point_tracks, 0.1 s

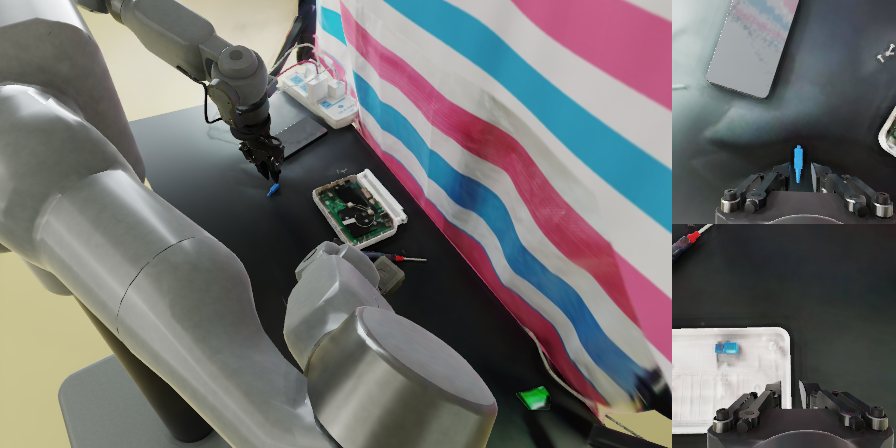R 71 209 894, 22 45 87, 69 56 -46, 20. L -138 -98 1152, 9 51 86, 87 37 -32, 23. Camera 867, 0 -64 -77
0: (366.7, 329.9, 0.790)
1: (370.0, 341.9, 0.903)
2: (387.5, 357.9, 0.885)
10: (259.8, 142.6, 1.050)
11: (280.2, 181.7, 1.146)
12: (263.6, 174.7, 1.159)

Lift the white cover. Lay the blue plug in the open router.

0: (368.4, 334.6, 0.812)
1: (371.0, 346.0, 0.925)
2: (388.2, 361.7, 0.907)
10: (261.0, 151.2, 1.072)
11: (280.3, 189.0, 1.168)
12: (264.7, 181.9, 1.181)
